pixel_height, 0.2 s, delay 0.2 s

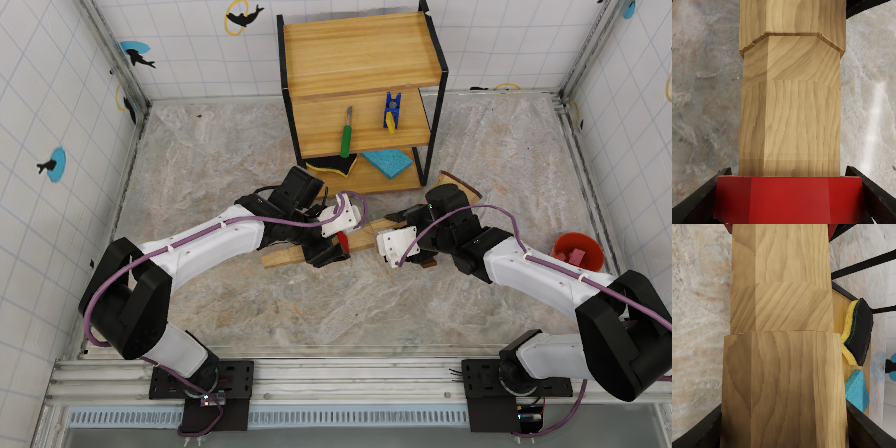R 83 836 455, -61 64 48, -17 -69 70, 54. L -23 839 428, 57 81 15, 27 -1 -96, 61. Camera 951, -3 87 49, 100 4 0

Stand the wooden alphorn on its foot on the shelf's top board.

R391229119503499503487 L353240117504499487494
